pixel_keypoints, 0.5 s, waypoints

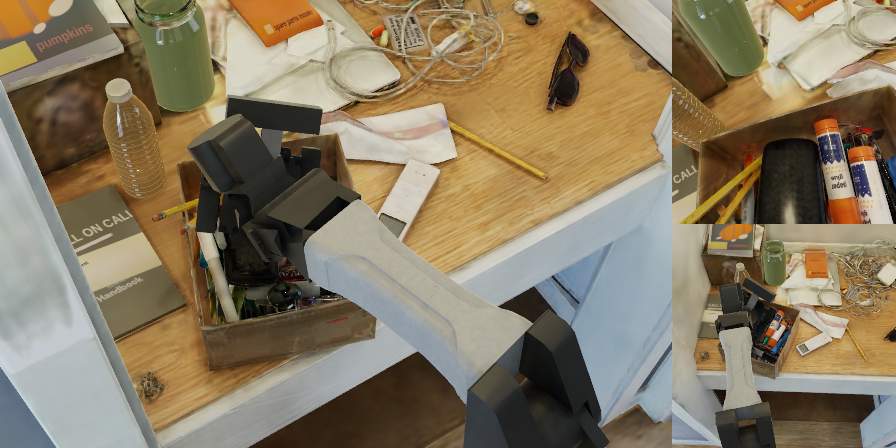R -97 -9 995, -16 -26 95, 98 10 19, 68. Camera 940, 0 -56 -83

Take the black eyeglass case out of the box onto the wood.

R423533500378483501453494499
